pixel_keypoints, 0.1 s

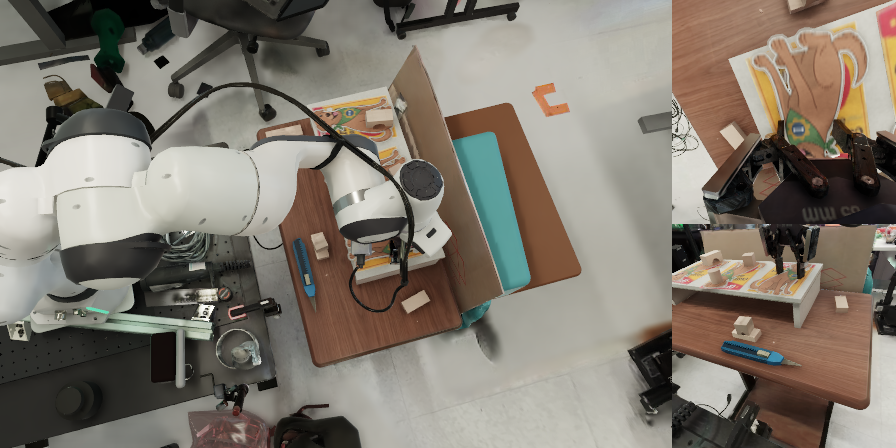R 125 38 1111, -2 31 95, 3 -95 31, 61. Camera 1159, 1 -30 -95

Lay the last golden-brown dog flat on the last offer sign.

R567501499559548501559504497
